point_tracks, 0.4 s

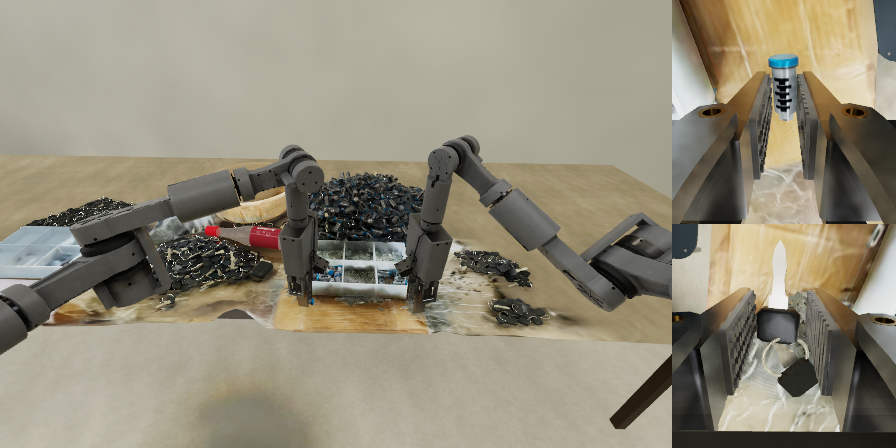R 173 167 696, 0 83 56, -20 -55 81, 25. L -69 162 711, 0 83 56, -28 53 -80, 13. Base. Camera 574, 0 -83 -55
0: (423.8, 258.5, 0.628)
1: (419.7, 308.8, 0.677)
2: (411.3, 293.3, 0.714)
10: (301.6, 254.9, 0.644)
11: (302.4, 302.3, 0.698)
12: (307.7, 291.7, 0.724)
base: (0.000, 0.000, 0.000)

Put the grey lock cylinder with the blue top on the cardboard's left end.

0: (423.8, 258.5, 0.628)
1: (417.3, 304.3, 0.688)
2: (413.5, 297.4, 0.704)
10: (290.2, 259.9, 0.667)
11: (292.9, 303.4, 0.726)
12: (296.2, 297.1, 0.742)
base: (0.000, 0.000, 0.001)
